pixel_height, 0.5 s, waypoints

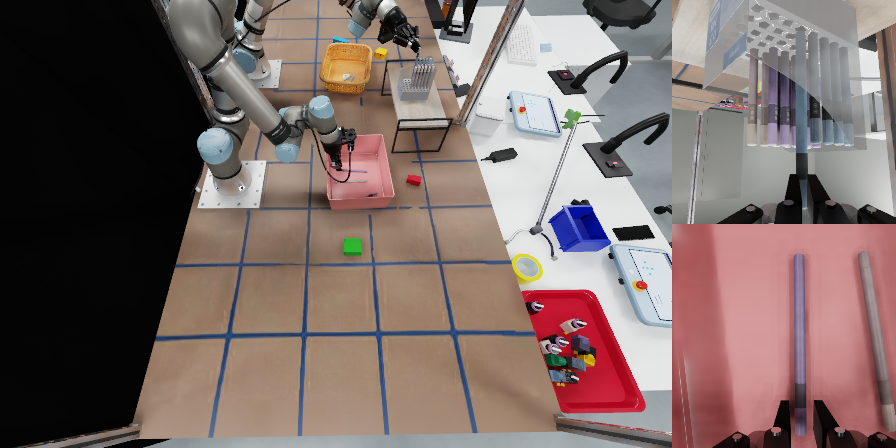R 8 952 813, 21 98 -2, -8 0 -100, 18. L 316 656 1161, 58 35 -73, 78 0 62, 7. Camera 979, -1 87 49, 100 1 0

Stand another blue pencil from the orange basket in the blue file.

R339168022500500500501 L417050317500500500493
